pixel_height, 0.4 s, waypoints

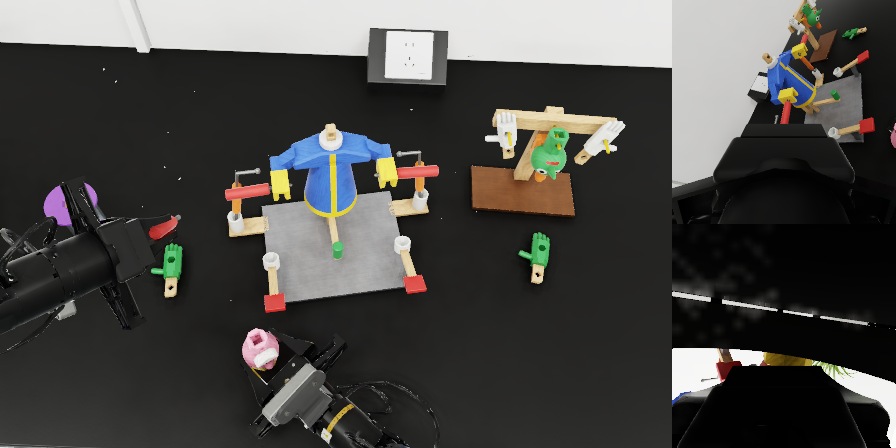R -91 771 230, -69 16 71, -69 15 -71, 50. L -189 565 307, 62 43 65, 32 62 -72, 13. Camera 824, 1 87 49, 100 -1 0

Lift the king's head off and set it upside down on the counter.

R262354048500500500457 L161230259500500500487
